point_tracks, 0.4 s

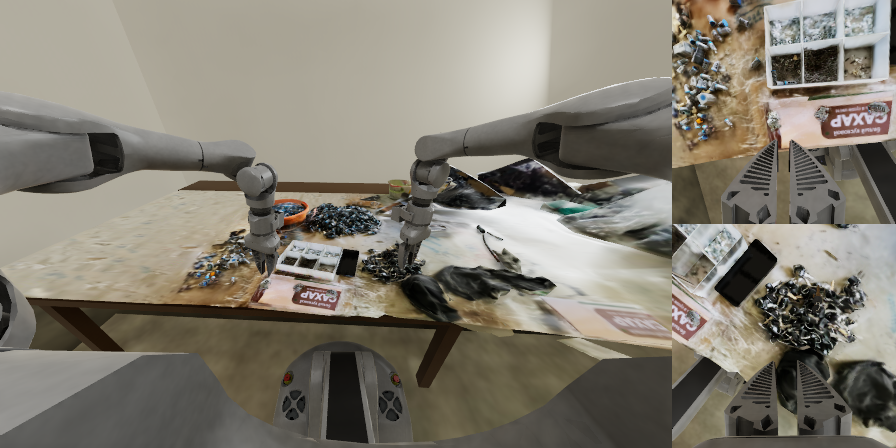R 259 144 693, 0 87 50, 86 -26 44, 36. L -243 165 657, -14 84 52, 95 26 -16, 20. Base. Camera 588, 0 -87 -50
0: (412.8, 235.8, 0.634)
1: (400.9, 265.7, 0.681)
2: (411.5, 260.4, 0.706)
10: (264.3, 244.3, 0.594)
11: (271.4, 272.9, 0.653)
12: (261.4, 269.5, 0.660)
base: (0.000, 0.000, 0.000)

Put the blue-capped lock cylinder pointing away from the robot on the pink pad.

0: (412.8, 235.8, 0.634)
1: (400.9, 265.7, 0.681)
2: (411.4, 260.5, 0.706)
10: (264.3, 244.2, 0.594)
11: (271.4, 272.8, 0.654)
12: (261.3, 269.4, 0.660)
base: (0.020, -0.003, 0.000)
